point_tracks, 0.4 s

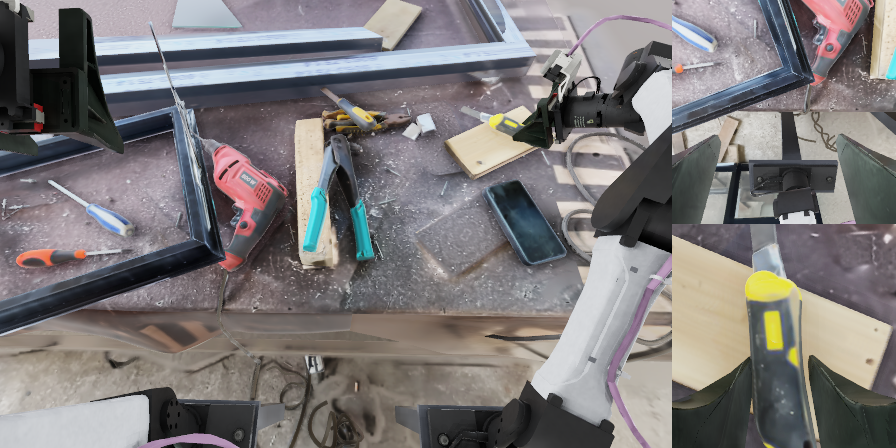R 392 -199 698, -62 -20 76, 62 -72 31, 39. L -267 -85 332, 3 0 100, 100 -2 -3, 87. Camera 570, -1 -46 -89
0: (591.1, 128.2, 0.607)
1: (516.2, 138.1, 0.689)
2: (528.8, 120.4, 0.707)
10: (-87.0, 91.7, 0.213)
11: (121.7, 137.4, 0.331)
12: (17.3, 140.3, 0.334)

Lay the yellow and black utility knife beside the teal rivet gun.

0: (591.4, 127.9, 0.606)
1: (516.8, 136.1, 0.688)
2: (528.0, 120.3, 0.704)
10: (-87.2, 91.6, 0.212)
11: (121.6, 137.4, 0.331)
12: (17.3, 140.2, 0.334)
